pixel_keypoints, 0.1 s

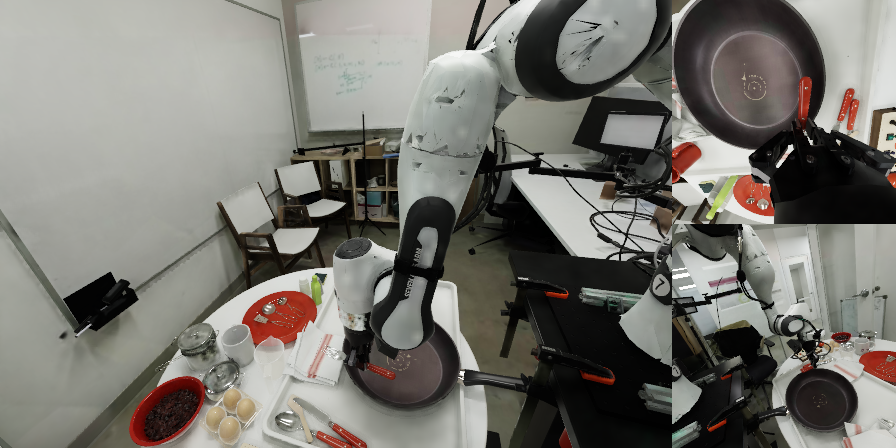R 68 337 673, 12 87 48, -47 48 -74, 15. Camera 712, -8 -90 -44

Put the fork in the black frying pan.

R539642508542690496540700511
